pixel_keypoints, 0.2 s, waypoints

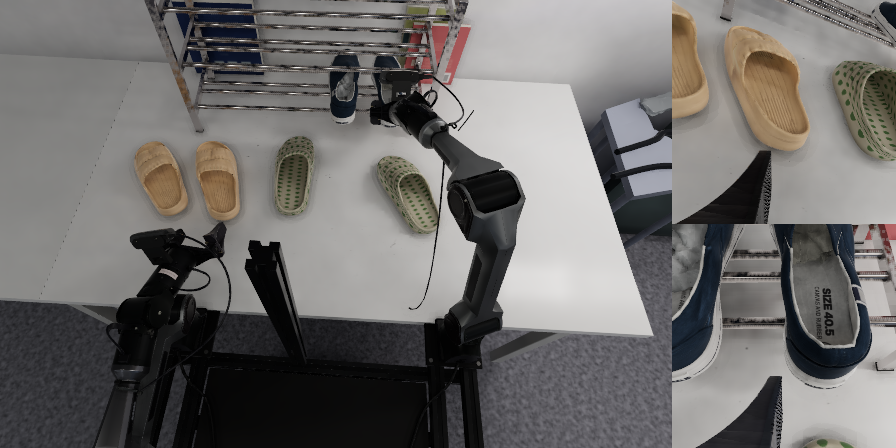R 152 -279 978, 2 -27 96, 100 2 -1, 87. L -291 17 837, 18 -62 76, 94 -13 -32, 100. Camera 892, 2 -47 -88

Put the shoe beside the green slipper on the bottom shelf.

R569344476537342478584344479 L337572500
